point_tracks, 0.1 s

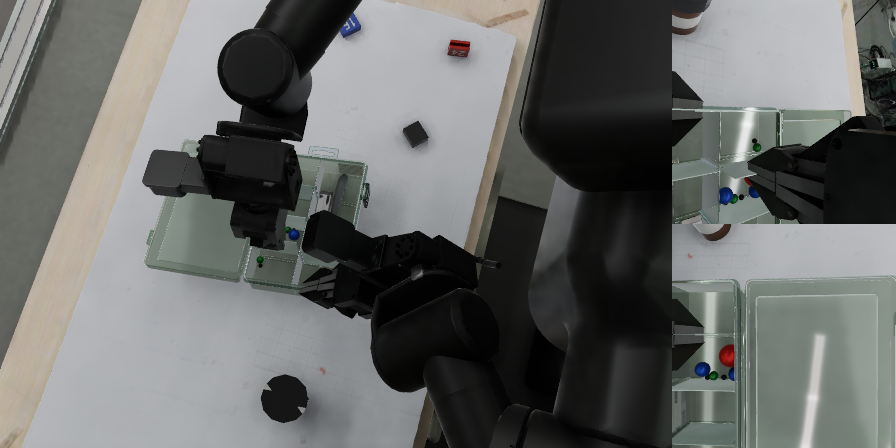R -80 20 1014, 6 43 90, 19 -89 41, 0. L -28 86 1017, -65 20 74, 19 -89 41, 1. Camera 1103, 0 -23 -97
0: (259.6, 196.4, 0.905)
1: (271.8, 246.4, 1.009)
2: (275.4, 232.1, 1.018)
10: (378.4, 276.7, 0.929)
11: (316.3, 283.2, 1.021)
12: (312.9, 298.6, 1.013)

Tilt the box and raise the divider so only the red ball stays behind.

0: (273.1, 214.0, 0.912)
1: (279.3, 254.9, 1.020)
2: (282.6, 240.6, 1.027)
10: (387.0, 293.2, 0.951)
11: (322.0, 291.5, 1.041)
12: (318.9, 305.8, 1.034)
